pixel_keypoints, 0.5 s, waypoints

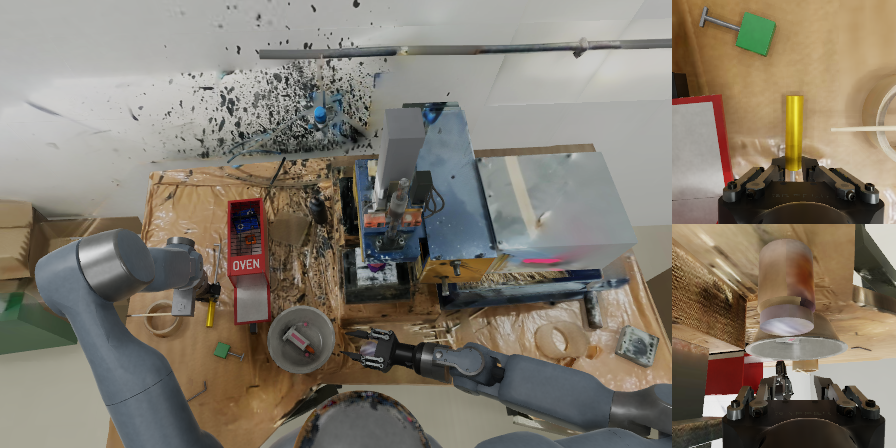R 25 282 1064, -89 -6 46, -30 84 -46, 42. L -334 207 1214, -1 40 92, -100 0 -1, 18. Camera 1187, 1 -47 -88

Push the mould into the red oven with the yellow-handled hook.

R558692500514657502507698499 L365596502374613502381613502
